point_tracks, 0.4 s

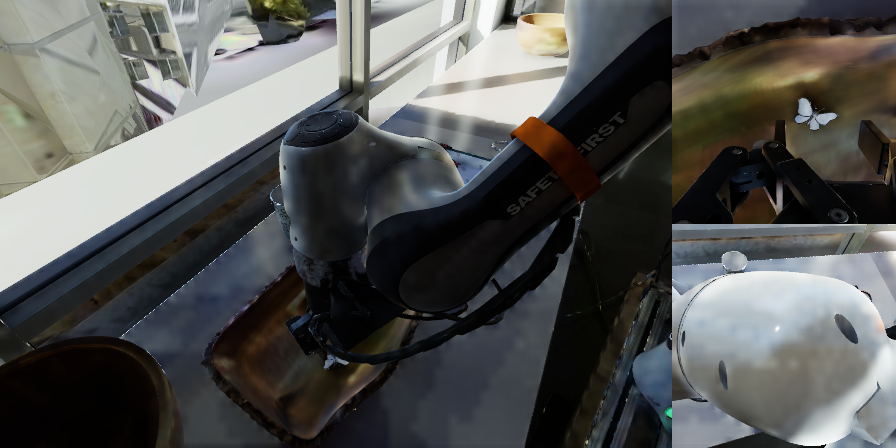R 3 175 541, 5 76 64, -80 41 -43, 57. Camera 574, -4 -75 -66
0: (333.8, 288.9, 0.464)
1: (358.0, 326.8, 0.558)
2: (316.7, 355.1, 0.525)

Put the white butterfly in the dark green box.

0: (323.4, 289.4, 0.468)
1: (349.2, 325.2, 0.564)
2: (307.7, 353.4, 0.532)
